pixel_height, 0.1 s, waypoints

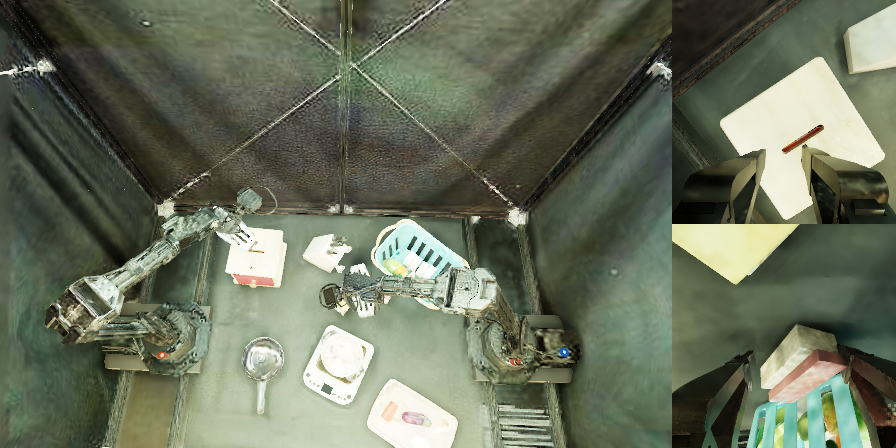R 116 1239 354, 34 93 11, -16 -6 99, 62. L -255 1076 472, 17 96 22, 78 0 -63, 29. Camera 1259, 0 90 43, 100 0 0

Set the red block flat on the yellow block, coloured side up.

R371298022498499499501 L244238183500501499501
